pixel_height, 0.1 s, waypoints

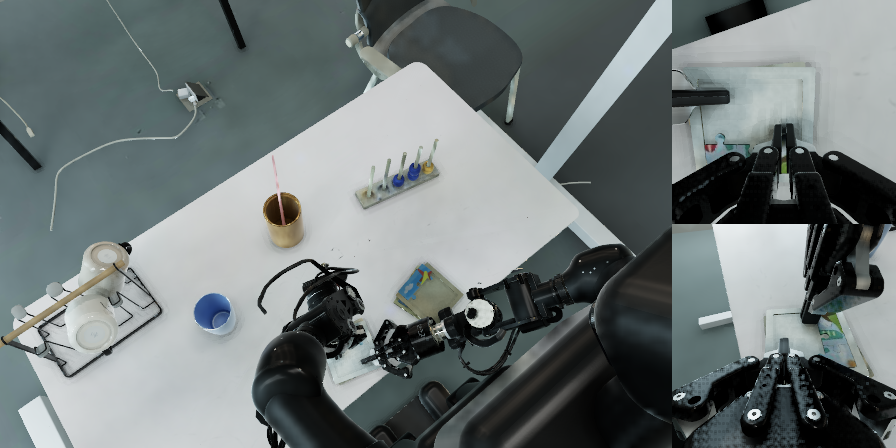R 67 1086 156, -83 49 -26, -29 0 96, 0. L 3 1086 171, 5 99 -12, -94 0 -34, 6. Camera 1108, 0 92 40, 100 0 0

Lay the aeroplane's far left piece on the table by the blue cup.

R368360022 L336352034500500500496
